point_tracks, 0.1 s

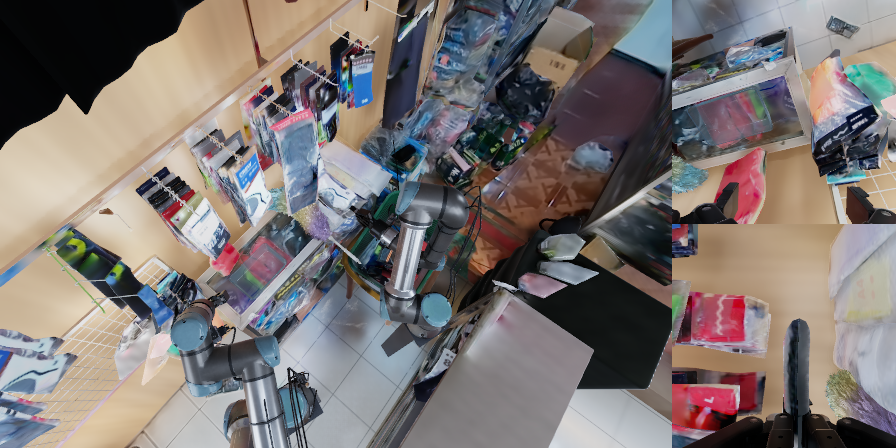R 71 -61 1473, -76 -59 27, -1 43 90, 8. L -401 243 1077, -24 0 97, -86 47 -21, 88. Camera 1501, 0 -44 -90
0: (375.4, 226.2, 1.441)
1: (353.0, 208.0, 1.461)
2: (352.7, 211.1, 1.486)
10: (200.8, 312.1, 0.960)
11: (189.8, 311.7, 1.066)
12: (222.5, 293.8, 1.088)

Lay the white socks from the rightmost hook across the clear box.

0: (357.5, 240.6, 1.416)
1: (333.0, 224.8, 1.436)
2: (333.0, 226.9, 1.454)
